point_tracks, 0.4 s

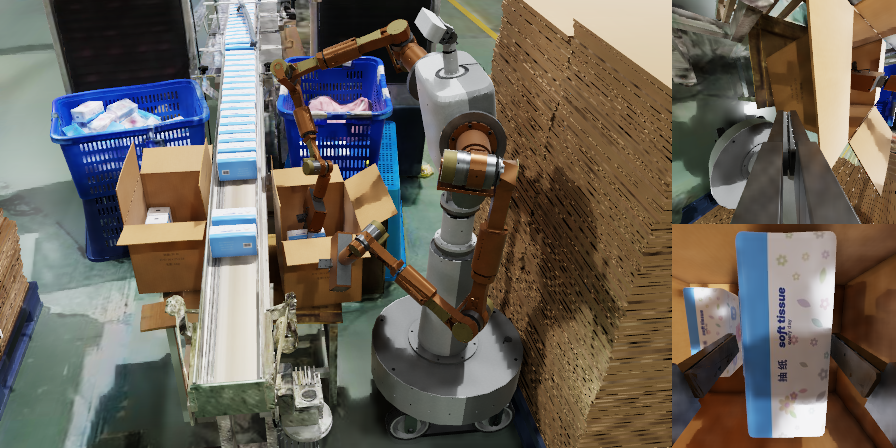R -105 38 2291, -27 82 51, -18 -56 81, 69. L -12 135 1889, -23 25 94, 3 -96 27, 0. Camera 1490, 0 -83 -56
0: (315.2, 206.8, 2.230)
1: (308.5, 241.7, 2.255)
2: (305.1, 227.4, 2.327)
10: (341.8, 261.3, 1.777)
11: (332.1, 266.1, 1.892)
12: (331.9, 272.7, 1.887)

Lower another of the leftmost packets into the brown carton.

0: (315.2, 202.6, 2.220)
1: (308.5, 237.6, 2.245)
2: (305.2, 223.6, 2.317)
10: (343.2, 262.5, 1.778)
11: (333.5, 267.2, 1.893)
12: (333.2, 273.8, 1.888)
